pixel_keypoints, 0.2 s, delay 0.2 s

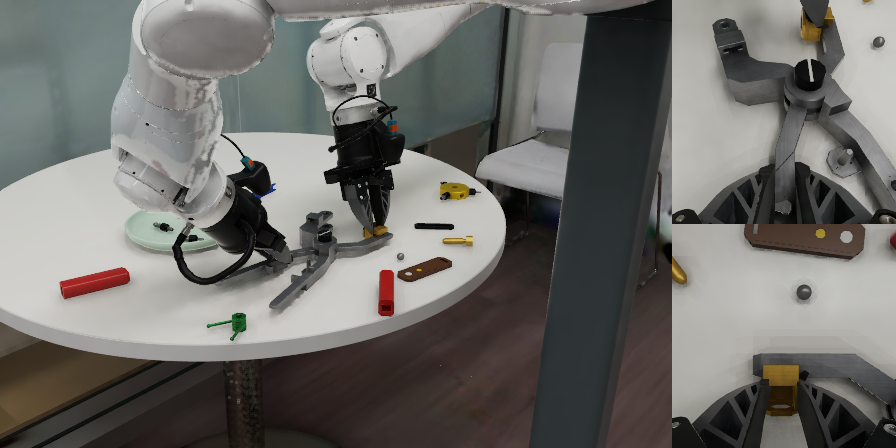R 60 1 1105, 18 96 20, -72 27 -64, 22. L -80 47 1026, 50 46 73, 70 28 -66, 12. Camera 465, 0 -92 -39

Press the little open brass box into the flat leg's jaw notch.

R526391502544504496535508509 L393491500449553504440546496
